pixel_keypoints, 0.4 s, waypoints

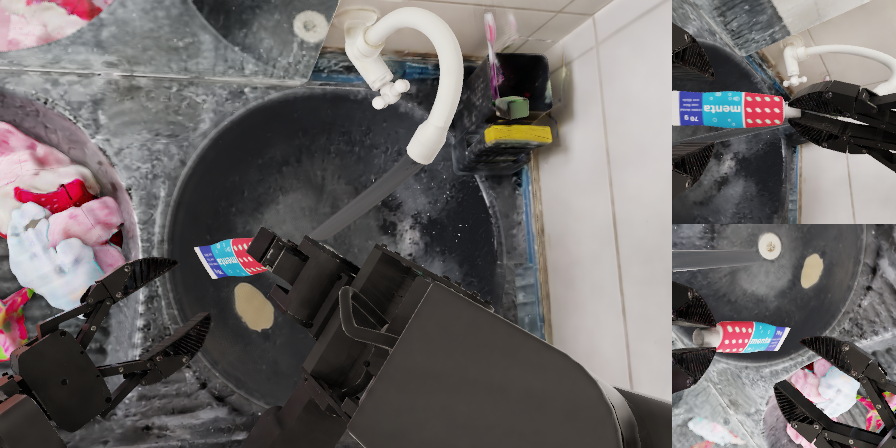R -55 24 536, -42 -22 88, -74 -47 -47, 18. L -152 70 573, 66 -49 57, 47 86 19, 56. Camera 726, 20 -13 -97

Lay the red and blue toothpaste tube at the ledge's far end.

R493600500449545492432531508 L292664558407598549372513547
